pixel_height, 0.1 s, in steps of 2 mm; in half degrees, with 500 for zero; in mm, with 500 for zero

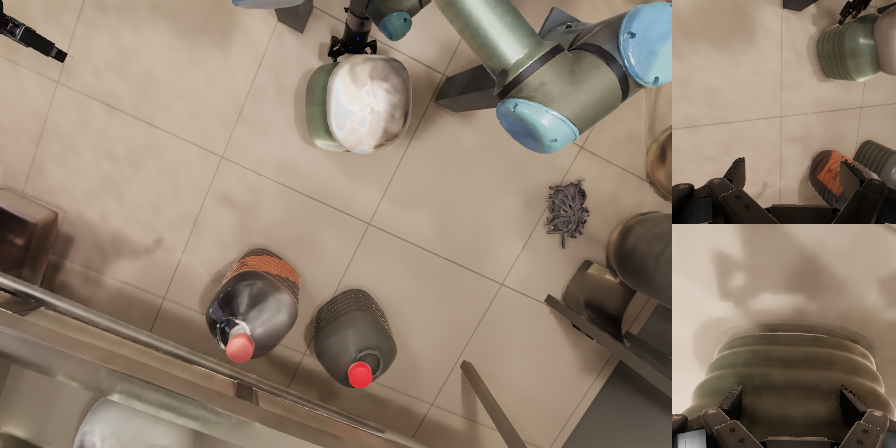R 106 1419 197, -11 80 -59, 99 9 -6, 88. L -523 894 150, 29 89 -34, 83 -42 -38, 87. Camera 1531, 4 97 -22, 100 -5 0

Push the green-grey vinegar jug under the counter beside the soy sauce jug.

R349070057498500500500 L050051319500500500501
